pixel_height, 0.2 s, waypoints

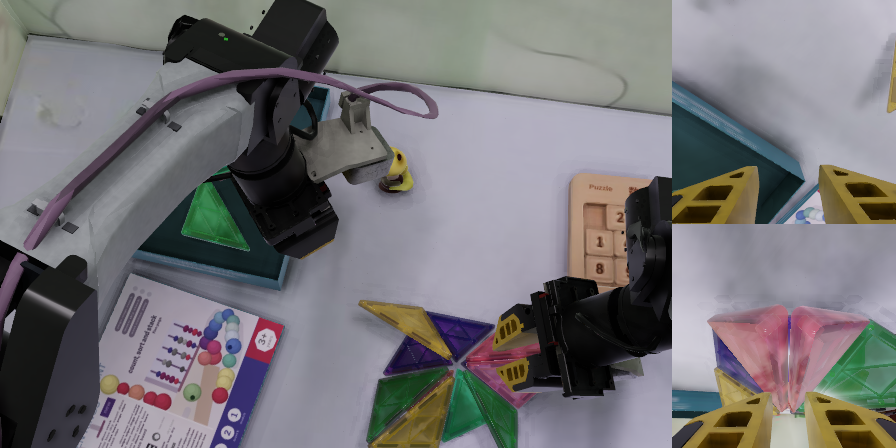R 157 764 159, -59 81 -5, 10 1 -100, 16. L -33 733 280, 22 97 -10, 46 -19 -87, 31. Camera 817, 0 94 35, 100 0 0

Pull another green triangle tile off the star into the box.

R508358053500500500501 L343255101494463482499
